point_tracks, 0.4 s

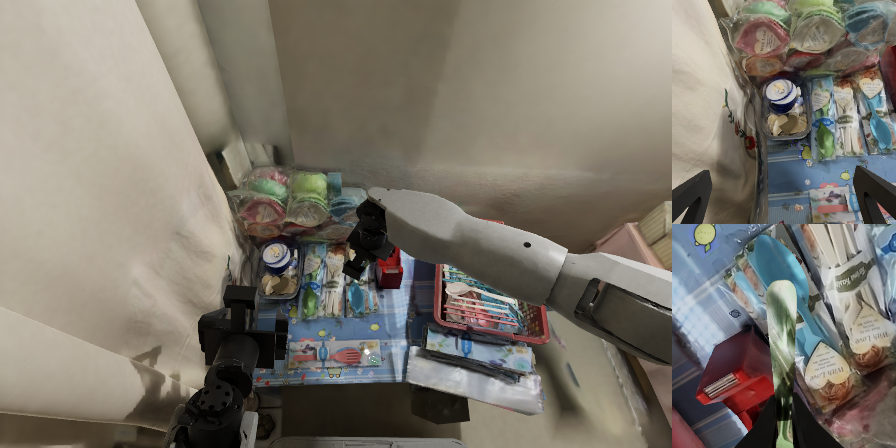R 84 87 835, 1 57 82, -86 -42 30, 9. L -145 155 576, -3 -35 94, 99 9 7, 88. Base. Camera 889, -2 -56 -83
0: (373.5, 232.2, 0.736)
1: (374.6, 261.0, 0.831)
2: (364.3, 255.8, 0.839)
10: (234.7, 365.1, 0.463)
11: (283.5, 315.7, 0.579)
12: (220.7, 311.4, 0.572)
base: (0.000, 0.000, 0.000)

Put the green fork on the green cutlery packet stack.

0: (352.7, 235.1, 0.736)
1: (355.4, 262.3, 0.832)
2: (347.8, 260.0, 0.836)
10: (234.7, 365.1, 0.463)
11: (283.5, 315.6, 0.579)
12: (220.7, 311.4, 0.572)
